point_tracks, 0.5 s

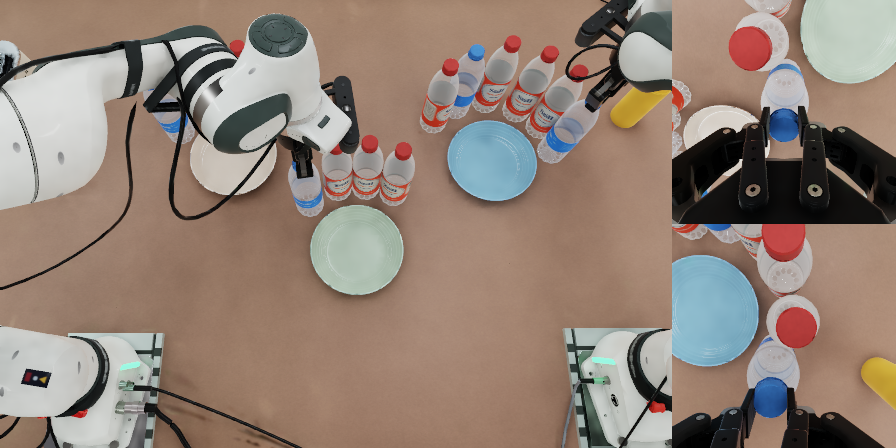R 499 -235 941, 2 32 95, 77 -61 19, 30. L -59 -115 914, 3 31 95, 14 94 -31, 30. Camera 1048, -2 -31 -95
0: (632.7, 61.3, 0.827)
1: (589.1, 108.3, 0.936)
2: (606.4, 93.5, 0.946)
10: (297.9, 130.0, 0.800)
11: (306.0, 174.2, 0.906)
12: (302.8, 150.0, 0.922)

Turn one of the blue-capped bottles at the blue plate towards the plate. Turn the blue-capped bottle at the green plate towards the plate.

0: (635.9, 53.8, 0.816)
1: (599.7, 99.1, 0.927)
2: (601.4, 90.3, 0.933)
10: (297.9, 126.5, 0.787)
11: (308.7, 161.6, 0.900)
12: (299.2, 156.8, 0.903)
